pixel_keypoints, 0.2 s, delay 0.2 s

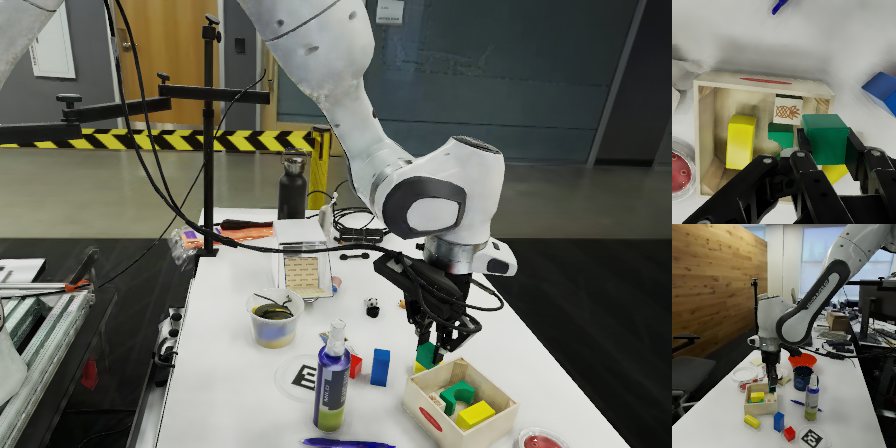R 153 206 752, -9 91 41, -61 -38 69, 29. Camera 607, 9 -91 -41

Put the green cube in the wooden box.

R618638512608734523599723497
